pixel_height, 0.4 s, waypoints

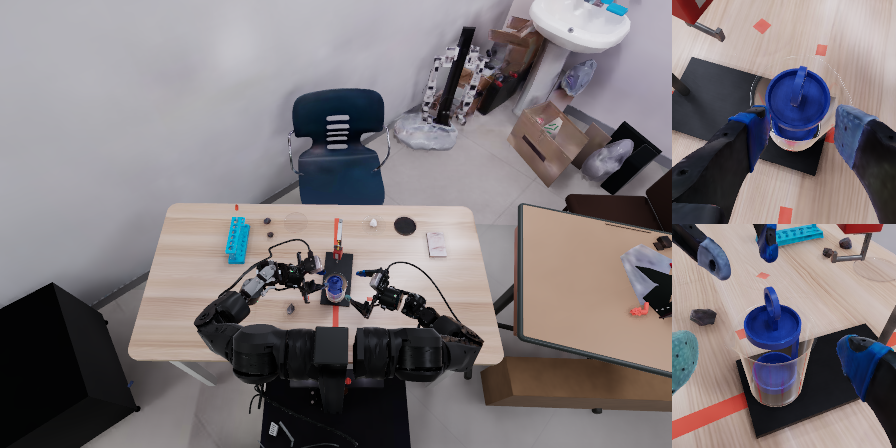R 61 1099 465, -88 20 42, 43 1 90, 79. L -22 1096 483, 80 57 17, 20 0 -98, 35. Camera 1245, 1 85 53, 100 -1 0

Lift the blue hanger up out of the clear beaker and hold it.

R352285146500500500501 L334280128499499501495
